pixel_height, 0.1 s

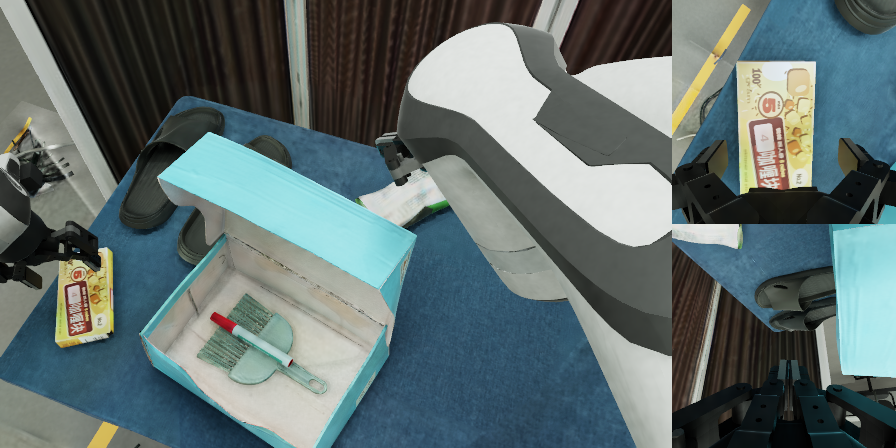R 60 494 411, -52 68 51, -73 -4 -68, 2. L -393 788 414, 20 98 4, 95 -20 22, 85. Camera 859, 0 84 54, 100 0 0

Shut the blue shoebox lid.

R412154333502490497498 L067273071500500500500
